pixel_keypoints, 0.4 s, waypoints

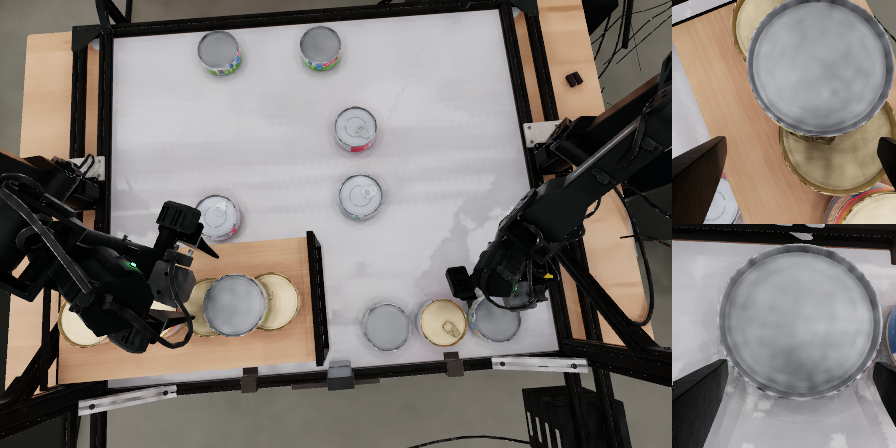R 288 139 745, 7 70 71, -99 12 -2, 80. L -187 82 549, 44 30 85, -33 93 -16, 79. Camera 789, -1 -18 -98

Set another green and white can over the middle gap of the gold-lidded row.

R674522464687583467630596467 L296426527368516525380418524
